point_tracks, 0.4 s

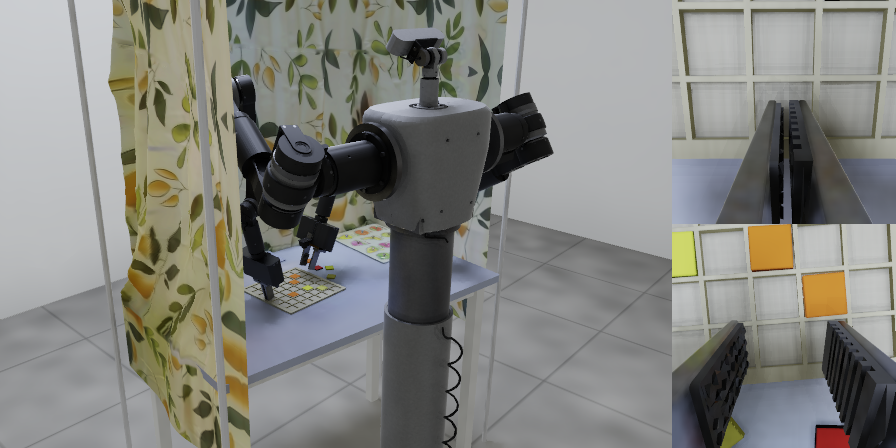R -89 125 2067, -29 95 10, -66 -27 70, 34. L -197 208 1924, 17 85 50, 72 24 -65, 3. Camera 875, 0 -94 -34
0: (318.6, 227.3, 2.055)
1: (313.3, 266.3, 2.048)
2: (302.5, 260.9, 2.086)
10: (259.8, 261.1, 1.864)
11: (271.6, 295.9, 1.916)
12: (266.4, 293.5, 1.931)

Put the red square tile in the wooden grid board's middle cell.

0: (322.1, 225.2, 2.110)
1: (318.6, 263.3, 2.107)
2: (308.5, 258.2, 2.147)
10: (259.8, 261.1, 1.864)
11: (271.3, 295.9, 1.917)
12: (266.6, 293.6, 1.930)
